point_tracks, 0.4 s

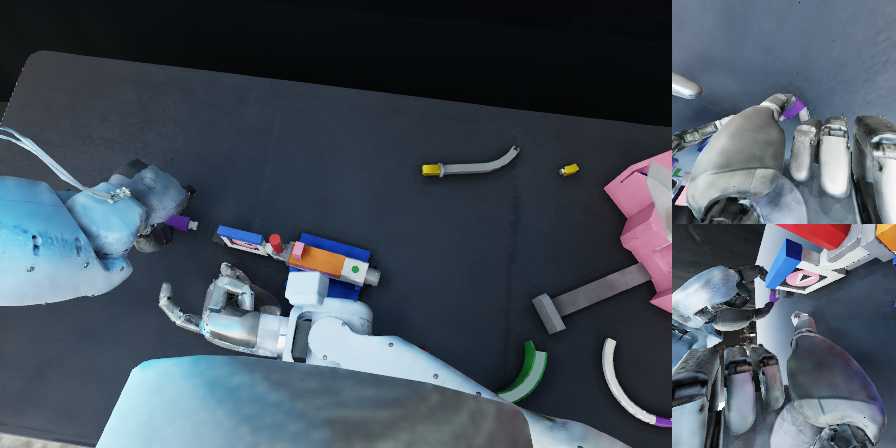R -188 70 735, -54 -73 43, 77 -21 60, 73, tips -63 -51 200, -62 -135 201, -27 -76 98, -7 -80 92, 11 -87 83. L -245 -4 790, -20 29 94, 18 -93 32, 15, tips -44 85 193, -45 109 194, -22 76 100, -3 78 94, 16 85 83. Camera 773, 0 -33 -94
0: (240.4, 345.6, 0.683)
1: (168.7, 283.6, 0.707)
2: (230.5, 265.5, 0.763)
3: (-0.063, -0.051, 0.200)
4: (-0.062, -0.135, 0.201)
5: (-0.027, -0.076, 0.098)
6: (-0.007, -0.080, 0.092)
7: (0.011, -0.087, 0.083)
10: (163.5, 193.9, 0.677)
11: (175.3, 210.4, 0.795)
12: (168.9, 231.9, 0.784)
13: (-0.044, 0.085, 0.193)
14: (-0.045, 0.109, 0.194)
15: (-0.022, 0.076, 0.100)
16: (-0.003, 0.078, 0.094)
17: (0.016, 0.085, 0.083)

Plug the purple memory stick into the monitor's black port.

0: (240.4, 345.5, 0.683)
1: (167.7, 284.0, 0.706)
2: (231.2, 265.3, 0.763)
10: (178.2, 202.9, 0.674)
11: (187.6, 221.7, 0.790)
12: (183.4, 234.2, 0.784)
